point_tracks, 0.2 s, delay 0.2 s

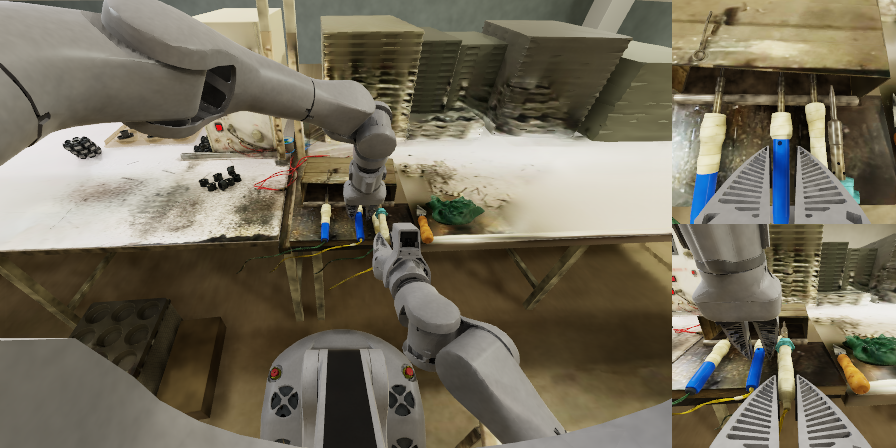R 127 34 690, -1 -33 94, 100 -1 1, 22. L 70 -24 793, 0 44 90, 100 -2 1, 32. Camera 544, 0 -75 -67
0: (396.3, 258.7, 0.577)
1: (377.7, 237.5, 0.690)
2: (394.1, 237.3, 0.690)
10: (363.7, 193.5, 0.685)
11: (368.8, 215.7, 0.793)
12: (350.9, 216.0, 0.793)

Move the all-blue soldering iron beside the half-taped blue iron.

0: (396.3, 259.0, 0.577)
1: (382.0, 237.7, 0.690)
2: (389.8, 237.6, 0.690)
10: (362.9, 196.9, 0.693)
11: (367.9, 218.3, 0.801)
12: (350.1, 218.5, 0.800)
